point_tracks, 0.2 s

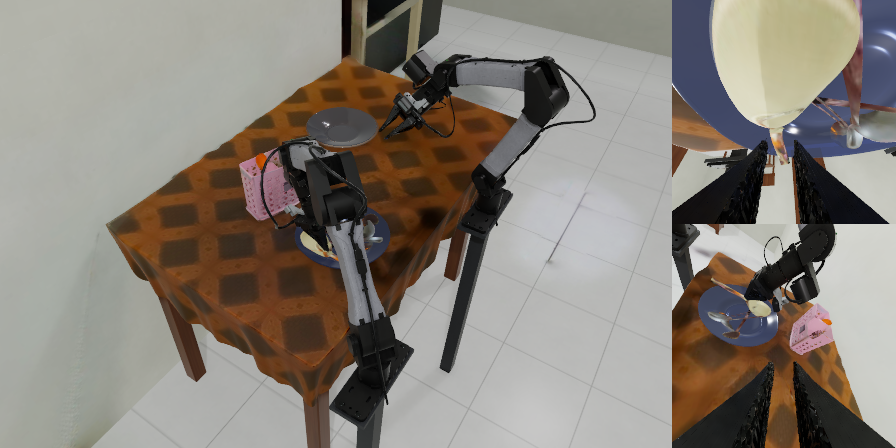R 128 -238 1371, -75 66 -2, -66 -75 5, 23. L -16 48 1302, 33 86 39, 72 -50 48, 29. Camera 983, 0 -73 -68
0: (420.4, 102.0, 1.373)
1: (391.0, 138.4, 1.370)
2: (380.1, 126.0, 1.372)
10: (312.4, 200.9, 1.255)
11: (336.7, 238.4, 1.314)
12: (322.1, 248.8, 1.290)

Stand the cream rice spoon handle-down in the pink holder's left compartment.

0: (420.3, 101.9, 1.373)
1: (391.2, 138.5, 1.370)
2: (379.9, 125.8, 1.372)
10: (311.6, 203.5, 1.264)
11: (336.4, 240.9, 1.321)
12: (321.5, 251.4, 1.297)
